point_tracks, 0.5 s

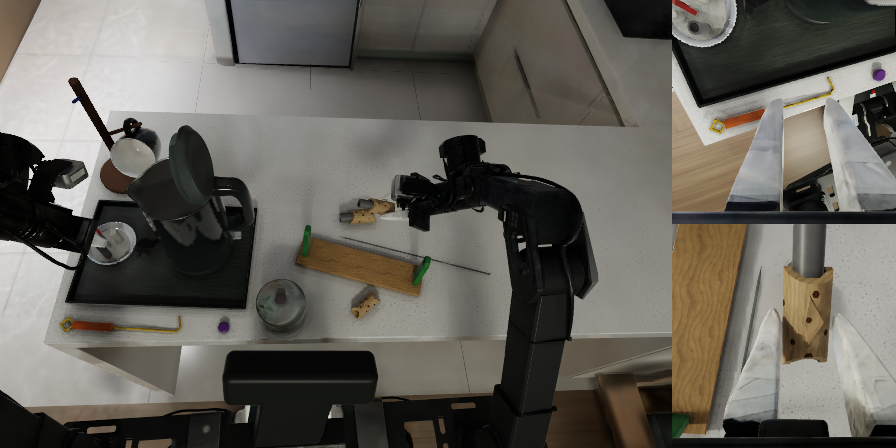R 104 -35 878, -72 12 68, 7 -97 24, 30. L -390 26 679, 15 23 96, 97 17 -19, 24. Camera 871, 9 -48 -87
0: (437.4, 198.0, 0.796)
1: (385.7, 218.9, 0.872)
2: (386.7, 195.8, 0.884)
10: (29.1, 222.7, 0.563)
11: (104.1, 242.4, 0.675)
12: (80.5, 237.7, 0.683)

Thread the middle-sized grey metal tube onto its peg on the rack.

0: (422.1, 213.4, 0.776)
1: (366.2, 229.7, 0.843)
2: (368.0, 206.4, 0.853)
10: (51.9, 234.2, 0.546)
11: (132.8, 250.3, 0.653)
12: (111.0, 245.3, 0.666)
